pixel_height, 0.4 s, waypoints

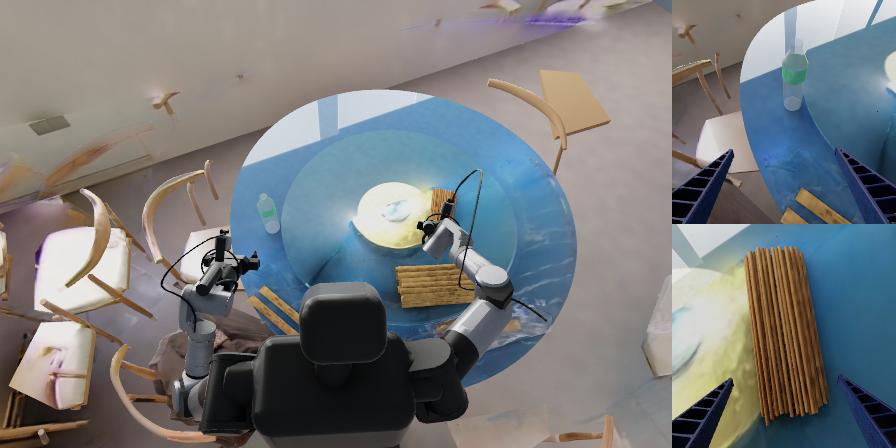R 376 1283 724, 22 75 63, 94 1 -35, 103. L -325 1118 553, 7 56 83, 100 0 -8, 103. Camera 1348, -1 86 50, 100 1 0

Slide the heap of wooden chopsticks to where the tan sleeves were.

R441228058502497499501 L239251231
